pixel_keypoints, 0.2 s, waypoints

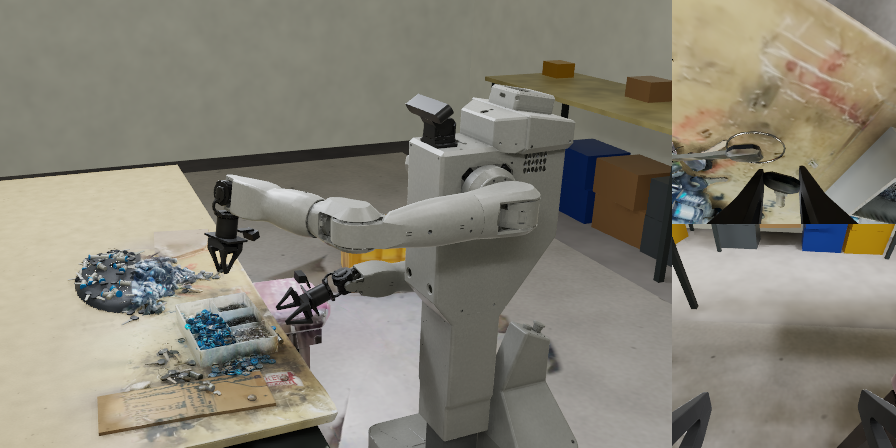R -155 270 2238, -87 45 -20, -38 -34 86, 89. L -304 120 2007, -12 97 22, 74 23 -64, 22. Base. Camera 877, 0 -94 -34

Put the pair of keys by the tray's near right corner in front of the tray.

R484606500455646500443622500 L391504497390570500385567493
